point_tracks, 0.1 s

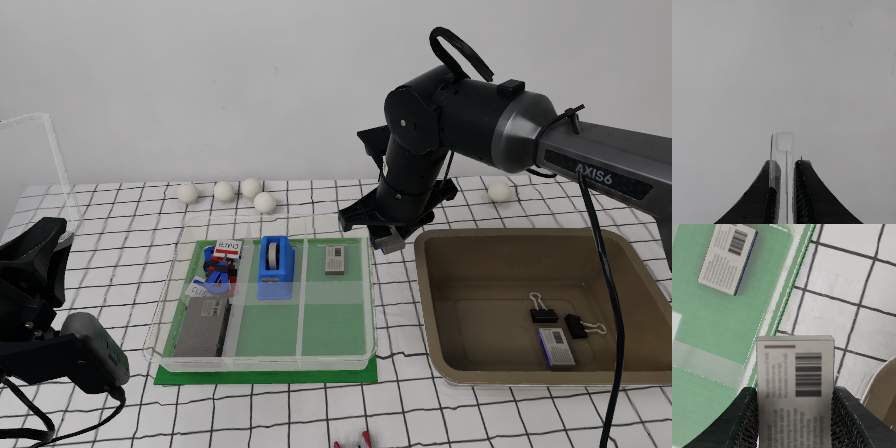R 69 13 552, -6 52 85, 93 -28 23, 30. L -257 10 381, 6 -73 69, 3 69 73, 6. Camera 546, -3 -69 -73
0: (407.0, 177.8, 0.449)
1: (371.4, 238.9, 0.546)
2: (405.5, 228.3, 0.557)
10: (-34.7, 361.1, 0.298)
11: (60.7, 244.8, 0.390)
12: (46.1, 225.8, 0.371)

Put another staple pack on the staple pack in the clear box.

0: (378.0, 173.8, 0.469)
1: (348.6, 231.6, 0.567)
2: (377.0, 221.7, 0.578)
10: (-34.8, 361.1, 0.298)
11: (59.2, 242.7, 0.388)
12: (47.8, 228.0, 0.373)
